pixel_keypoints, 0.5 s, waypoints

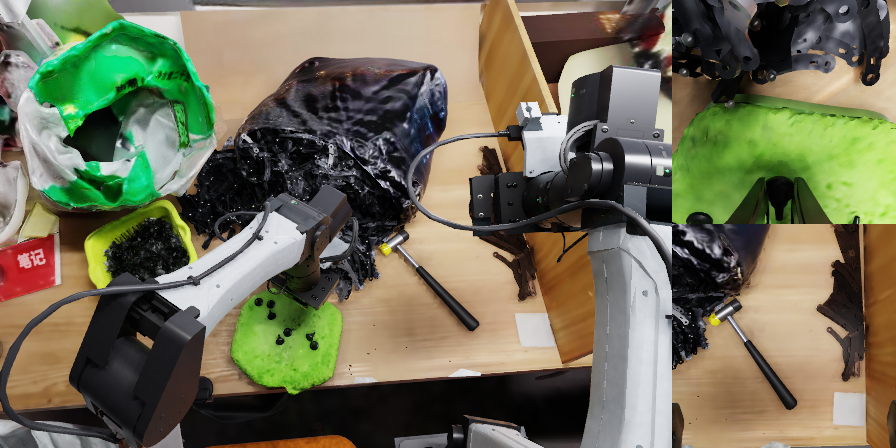R 224 -22 543, -1 2 100, 100 -6 1, 98. L -55 129 754, -2 53 85, 84 47 -28, 14. Camera 774, -2 -48 -88

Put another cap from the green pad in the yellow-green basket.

R727462500 L362577441384590477375567467
